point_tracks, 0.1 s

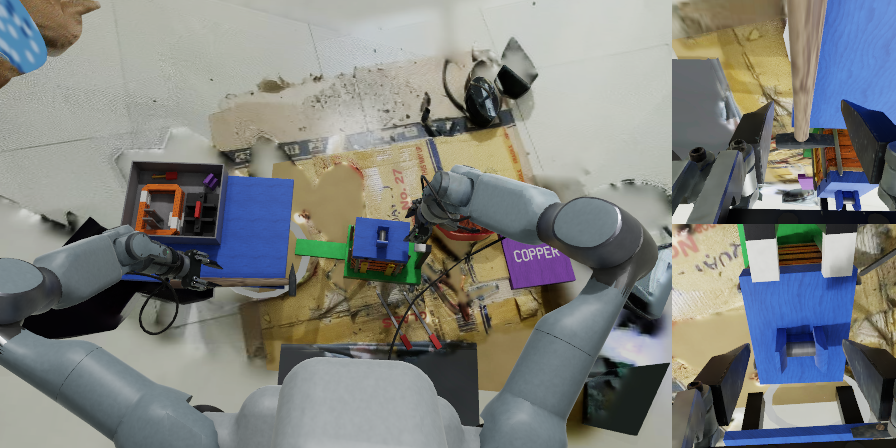R 182 11 1330, -26 28 92, -12 94 -32, 63. L -298 135 1322, 49 28 82, -1 -94 33, 44. Camera 1518, 1 -33 -95
0: (426.5, 214.5, 1.219)
1: (407.9, 213.3, 1.344)
2: (405.5, 243.8, 1.317)
10: (184.5, 267.0, 1.223)
11: (219.8, 264.7, 1.332)
12: (218.3, 289.2, 1.311)

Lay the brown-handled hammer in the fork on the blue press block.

0: (426.1, 215.2, 1.220)
1: (407.5, 214.1, 1.344)
2: (405.2, 244.8, 1.317)
10: (184.5, 266.7, 1.223)
11: (219.7, 264.3, 1.333)
12: (218.2, 289.0, 1.312)
